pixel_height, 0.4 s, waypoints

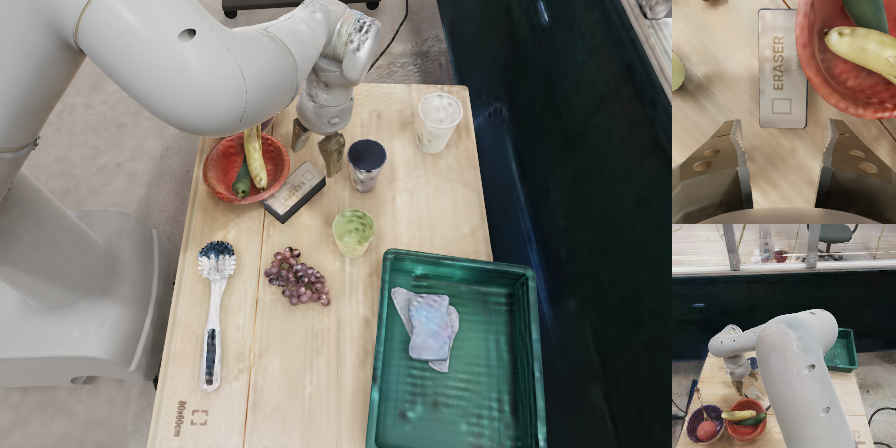R -36 784 542, -14 98 -15, -74 -1 67, 77. Camera 853, 0 89 45, 100 0 0

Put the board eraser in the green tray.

R314173027500500500501
